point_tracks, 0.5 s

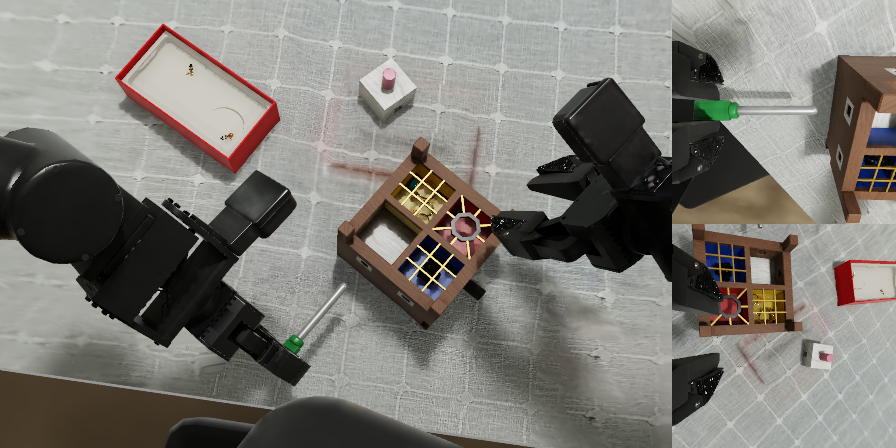R 188 -23 738, -37 -12 92, 70 -69 19, 39. L -59 144 782, 40 47 79, 67 43 -60, 20. Camera 867, 0 -26 -97
0: (606.0, 213.7, 0.628)
1: (502.3, 221.4, 0.732)
2: (540.3, 181.5, 0.744)
10: (222.6, 316.7, 0.688)
11: (293.2, 368.2, 0.770)
12: (270.0, 347.9, 0.794)

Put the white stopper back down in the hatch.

0: (511.5, 102.0, 0.658)
1: (424.3, 114.9, 0.763)
2: (466.2, 81.0, 0.773)
10: (222.8, 316.8, 0.688)
11: (287.5, 363.2, 0.776)
12: (275.9, 353.0, 0.788)
